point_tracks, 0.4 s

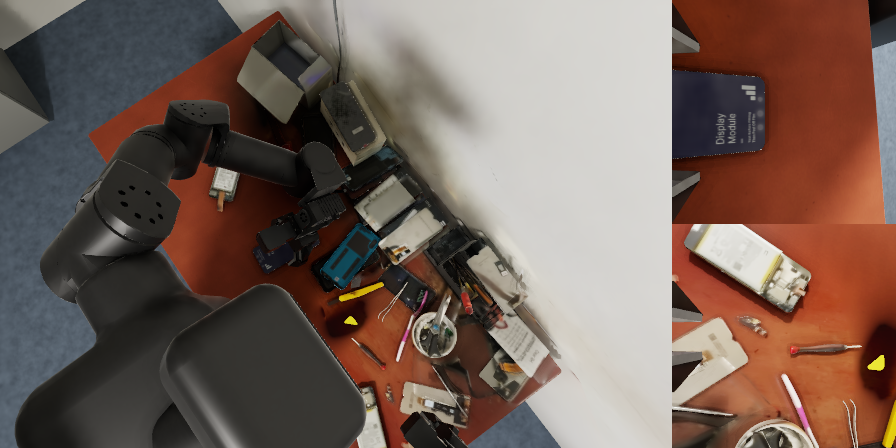R 184 426 862, -20 -4 98, 70 -71 11, 23. L -133 58 1018, -49 41 77, -50 -85 14, 86. Camera 1048, 0 -16 -99
0: (449.1, 458.8, 0.744)
1: (415.7, 432.2, 0.859)
2: (429.5, 416.8, 0.864)
10: (303.4, 227.6, 0.926)
11: (272.9, 229.0, 1.026)
12: (293.5, 265.5, 1.011)

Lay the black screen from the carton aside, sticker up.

0: (449.1, 458.8, 0.744)
1: (415.5, 432.4, 0.859)
2: (429.6, 416.6, 0.864)
10: (306.3, 222.4, 0.900)
11: (274.8, 224.1, 1.000)
12: (296.1, 261.8, 0.985)
